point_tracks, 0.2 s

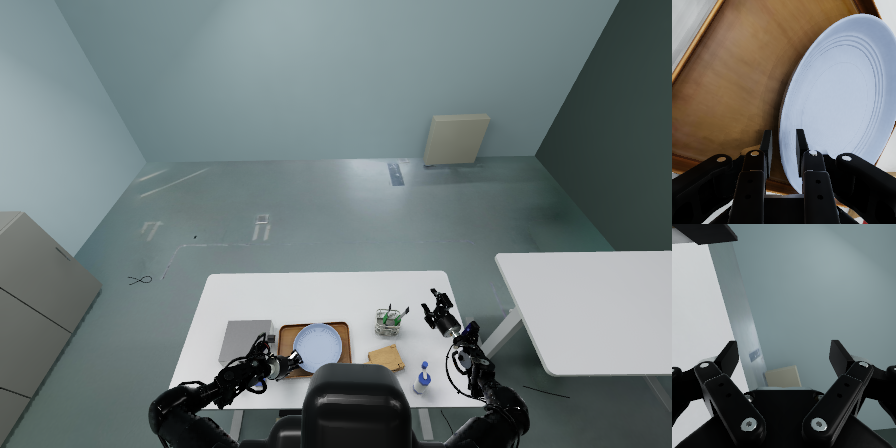R 365 288 1172, -33 -61 72, 23 -80 -56, 88. L -147 546 1148, 46 30 84, 62 -78 -6, 23. Camera 1239, -2 -69 -72
0: (445.4, 321.7, 1.085)
1: (421.9, 304.9, 1.202)
2: (433.0, 287.1, 1.141)
10: (279.4, 366.7, 1.047)
11: (301.8, 359.4, 1.146)
12: (295.0, 367.7, 1.149)

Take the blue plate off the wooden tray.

10: (279.7, 367.2, 1.048)
11: (300.2, 362.1, 1.148)
12: (297.0, 365.9, 1.149)
